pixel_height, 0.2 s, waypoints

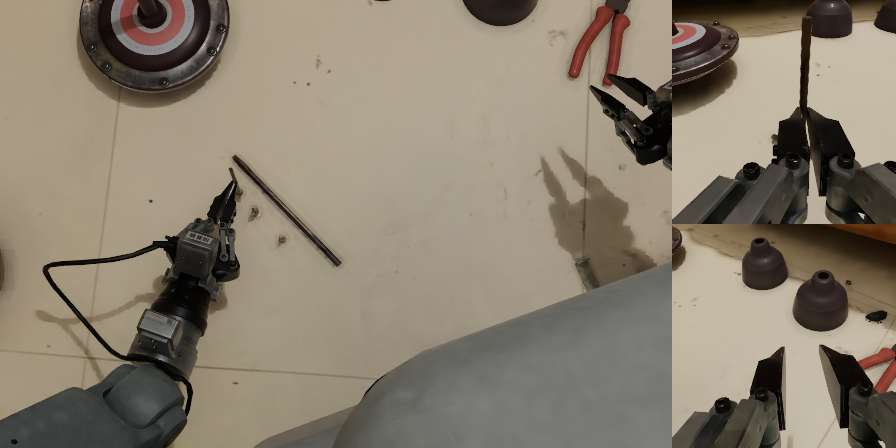R 307 998 330, -47 57 67, 82 0 57, 24. L -129 1111 236, 29 29 91, 95 -1 -30, 4. Camera 1191, 0 99 17, 100 0 0

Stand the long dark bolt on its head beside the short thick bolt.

R605086193500500500501 L229187072505500500496
